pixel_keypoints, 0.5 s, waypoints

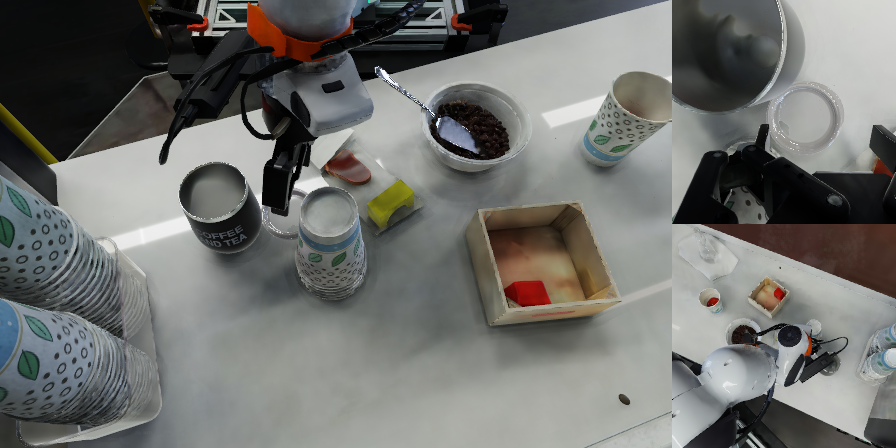R -60 -47 567, -14 58 80, 24 -76 60, 83. Camera 532, -2 -46 -89

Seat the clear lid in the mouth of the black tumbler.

R460382551441524543465436543
